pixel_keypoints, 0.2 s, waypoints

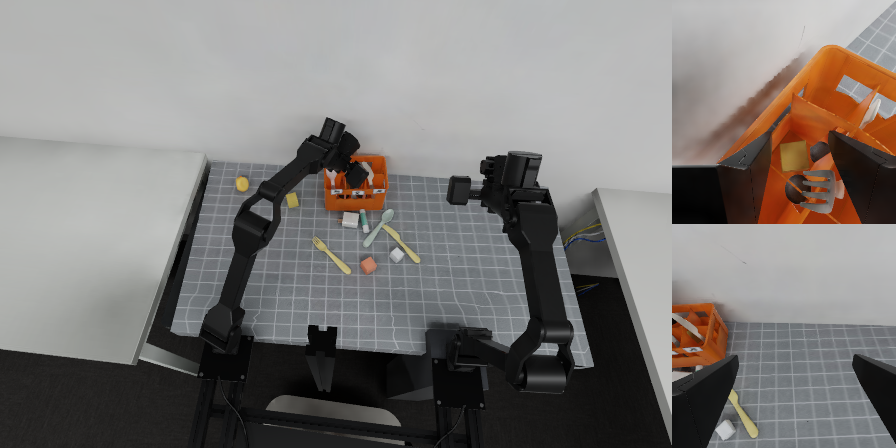R 343 -94 832, 3 -36 93, 100 5 -1, 86. L 52 -187 1100, 52 -3 85, 63 68 -36, 42. Camera 1009, 2 -48 -88

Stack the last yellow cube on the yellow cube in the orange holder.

R664463500620440500667443500 L495398478524415477509392480
